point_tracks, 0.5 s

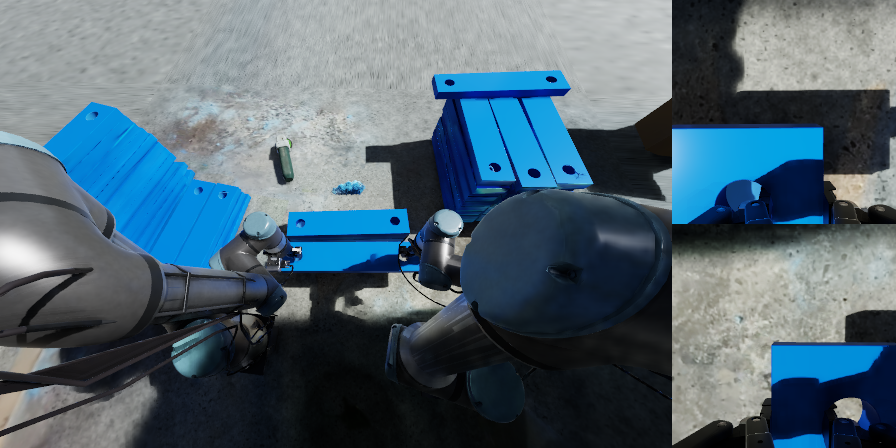R 289 123 840, 4 40 91, -100 0 4, 38. L -183 127 864, 6 40 91, -100 1 6, 39. Camera 968, -5 -40 -91
0: (423.2, 246.8, 0.731)
1: (421.0, 256.8, 0.839)
2: (405.2, 256.7, 0.842)
10: (279.5, 247.3, 0.755)
11: (281.0, 257.0, 0.866)
12: (296.0, 257.0, 0.863)

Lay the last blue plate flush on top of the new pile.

0: (421.5, 232.7, 0.740)
1: (414.4, 244.2, 0.850)
2: (409.0, 244.2, 0.850)
10: (279.2, 234.2, 0.765)
11: (285.5, 245.4, 0.875)
12: (290.5, 245.4, 0.874)
